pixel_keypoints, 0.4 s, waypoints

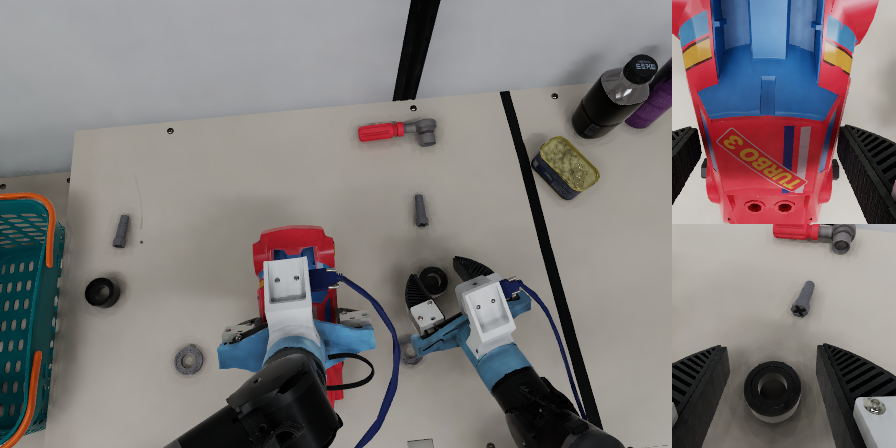R 149 75 683, -32 -60 73, 93 -35 12, 60. L -46 126 591, -5 -6 100, 99 -10 5, 93. Camera 723, -1 -33 -94

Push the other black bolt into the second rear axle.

R646671500575592500626561500 L459649557490622544435631547
